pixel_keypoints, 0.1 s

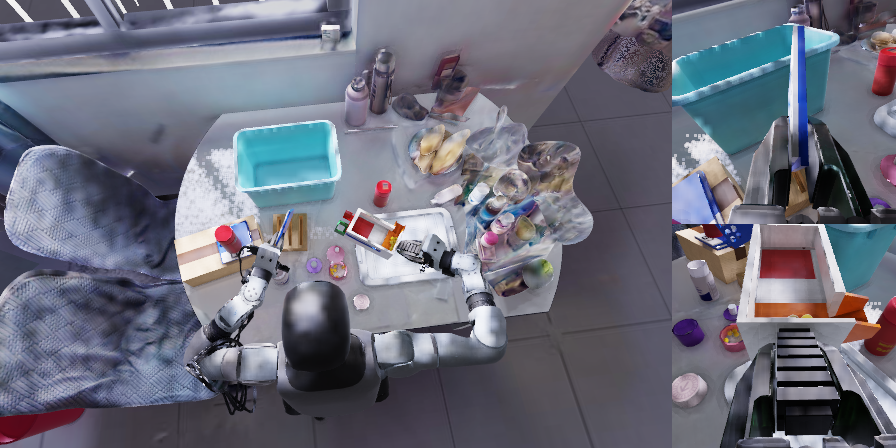R 178 62 945, -84 -25 48, 44 -83 35, 22. L -146 32 930, 31 -81 51, 92 38 5, 8. Camera 1068, -1 -37 -93

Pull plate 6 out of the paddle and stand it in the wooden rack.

R611555500566540504568530496 L429572507449516517441513518
